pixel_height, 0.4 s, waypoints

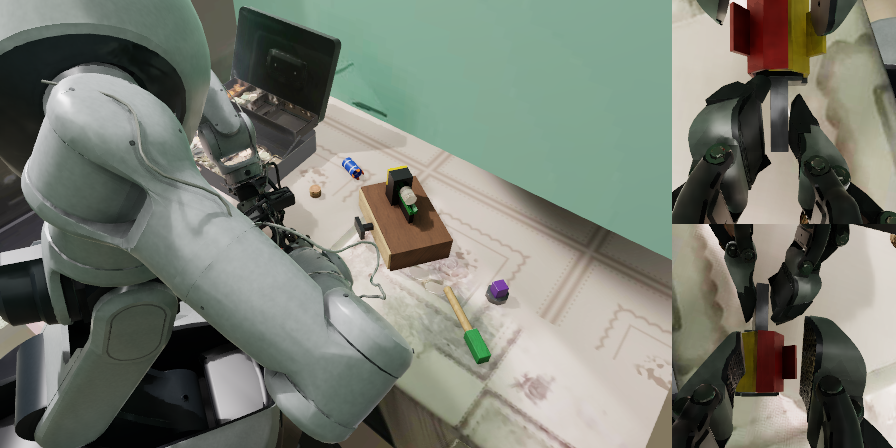R -109 779 648, -32 55 77, 81 -27 53, 34. L -132 826 684, 37 71 -60, -85 0 -53, 10. Camera 844, 0 74 67, 100 0 0

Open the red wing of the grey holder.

R281247064500500500501 L274248018500500500490
